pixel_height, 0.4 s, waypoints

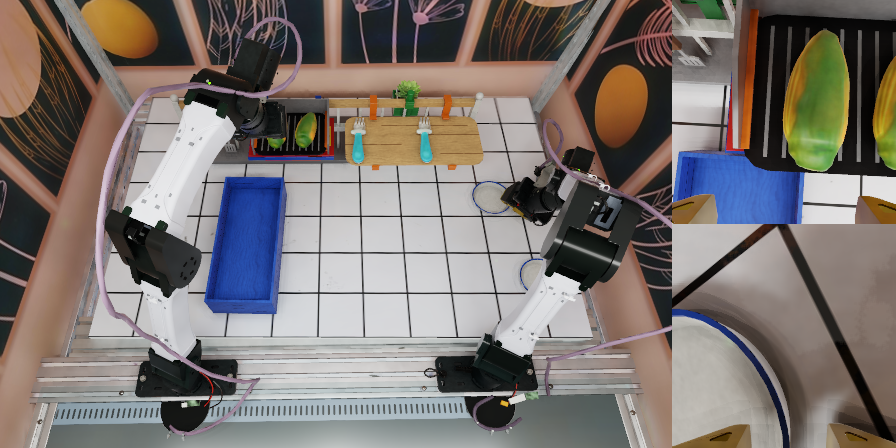R 431 925 565, -24 87 42, 80 43 -43, 29. L -152 671 594, -1 84 54, 100 -2 5, 48. Camera 945, 0 88 48, 100 0 0

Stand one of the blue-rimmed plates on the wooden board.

R512205018500499500471 L261126274500500500501
